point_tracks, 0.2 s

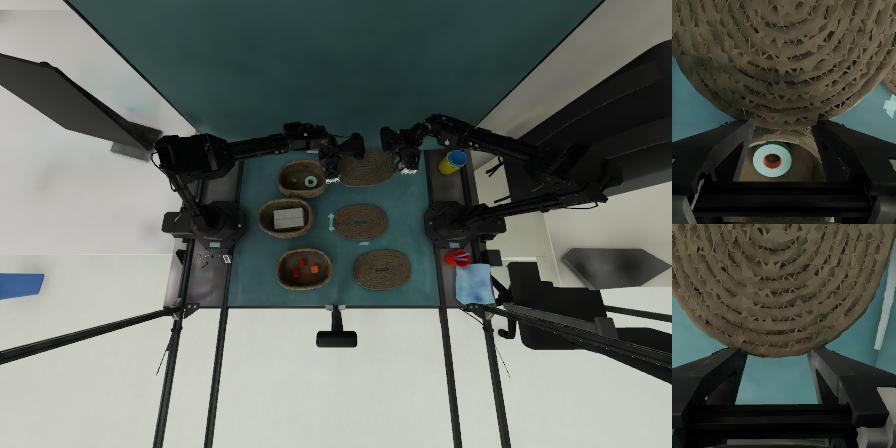R 227 -228 718, -19 23 95, -9 -97 22, 46. L -11 -203 724, 14 20 97, 11 97 -21, 45. Camera 786, 1 -21 -98
0: (413.7, 144.3, 0.603)
1: (396.8, 172.2, 0.711)
2: (394.0, 156.7, 0.725)
10: (327.5, 153.8, 0.608)
11: (334.1, 179.0, 0.717)
12: (332.4, 163.6, 0.731)

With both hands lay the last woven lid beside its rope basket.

0: (420.1, 150.1, 0.628)
1: (402.8, 176.3, 0.735)
2: (400.0, 161.6, 0.750)
10: (339.1, 155.8, 0.611)
11: (344.9, 180.1, 0.721)
12: (343.0, 164.7, 0.734)
